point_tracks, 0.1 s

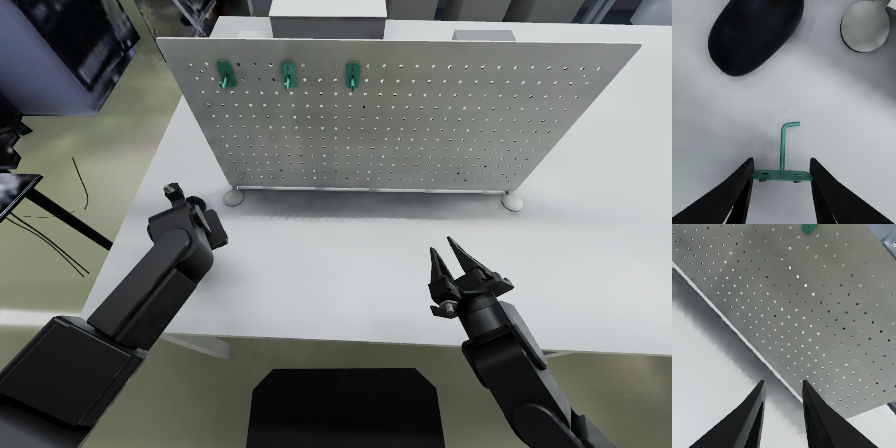R 169 39 468, -25 -77 59, 68 -57 -46, 29. L -272 40 630, -15 22 96, 87 -43 23, 44. Base. Camera 622, 0 -50 -86
0: (485.6, 322.9, 0.396)
1: (431.2, 257.1, 0.479)
2: (457.4, 240.6, 0.456)
10: (188.3, 232.1, 0.514)
11: (221.5, 236.2, 0.637)
12: (192.0, 249.7, 0.622)
base: (0.000, 0.000, 0.000)

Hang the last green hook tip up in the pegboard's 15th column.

0: (471.3, 332.7, 0.396)
1: (419.7, 264.3, 0.477)
2: (442.6, 247.7, 0.449)
10: (190.6, 229.5, 0.501)
11: (226.3, 234.4, 0.622)
12: (200.3, 242.5, 0.615)
base: (0.000, 0.000, 0.001)
